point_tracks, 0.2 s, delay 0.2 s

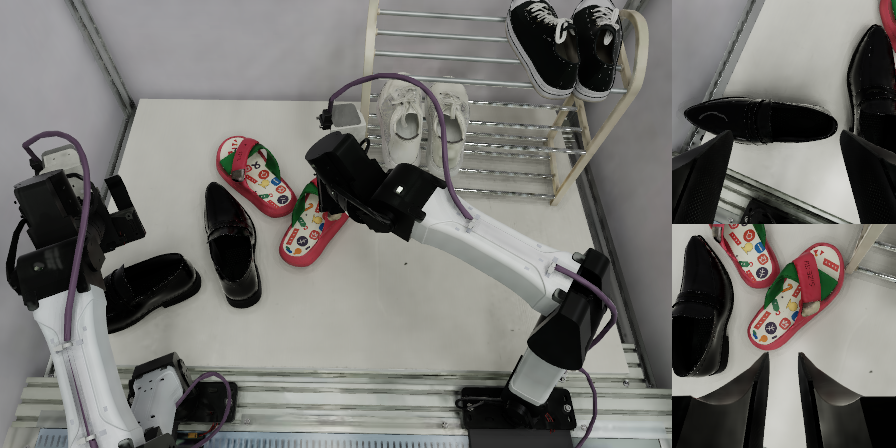R -9 -60 844, -28 -34 90, 96 -18 23, 21. L -380 9 800, -31 -29 90, 92 -34 20, 87. Camera 975, 0 -50 -86
0: (352.5, 210.9, 0.736)
1: (319.3, 190.6, 0.839)
2: (342.3, 186.6, 0.848)
10: (90.7, 255.4, 0.691)
11: (133.9, 218.2, 0.811)
12: (67.1, 240.9, 0.789)

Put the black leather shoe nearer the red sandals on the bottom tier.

0: (316.8, 232.6, 0.756)
1: (284.6, 212.2, 0.856)
2: (307.5, 207.1, 0.868)
10: (90.8, 255.5, 0.692)
11: (134.0, 218.3, 0.811)
12: (67.2, 240.9, 0.789)
